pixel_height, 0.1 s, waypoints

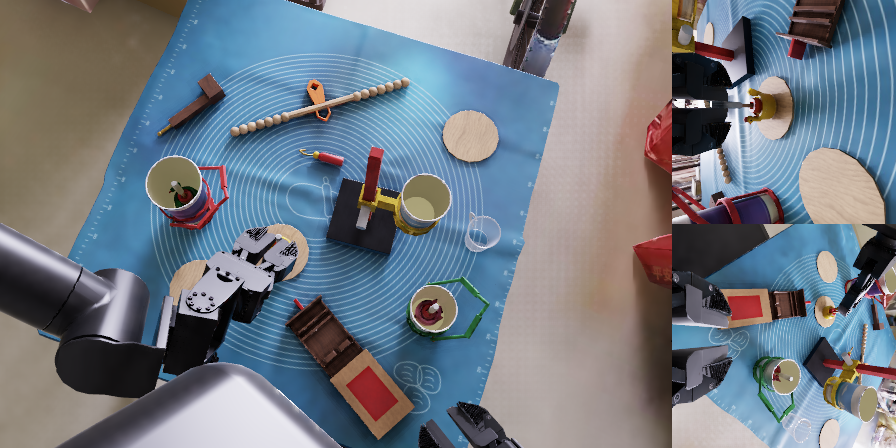R 138 812 -29, -33 75 58, 87 0 50, 21. L -88 861 218, 30 74 61, -89 -1 45, 8. Camera 941, 0 96 28, 100 0 0

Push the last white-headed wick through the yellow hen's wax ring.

R445422129501500500501 L276244076500500500492
